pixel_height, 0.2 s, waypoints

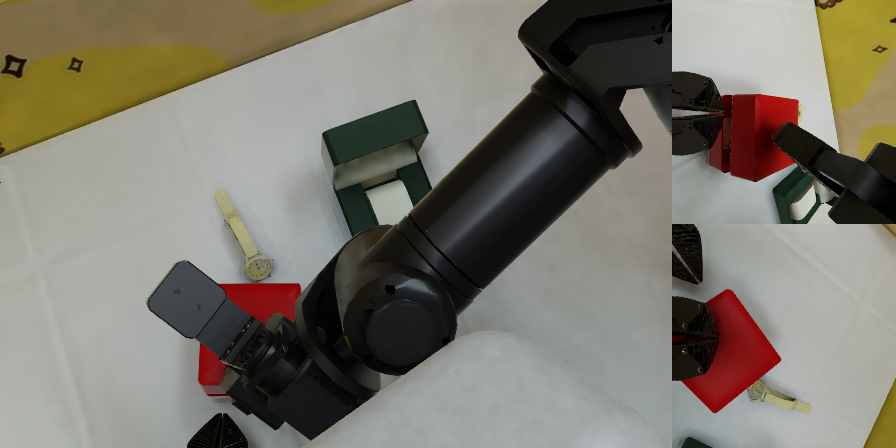R -88 909 79, -27 94 20, 60 0 80, 0. L -114 934 8, -1 58 82, 100 -1 2, 0. Camera 1013, 0 97 22, 100 0 0

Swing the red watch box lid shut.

R249356095499499500500 L222425079500500500500
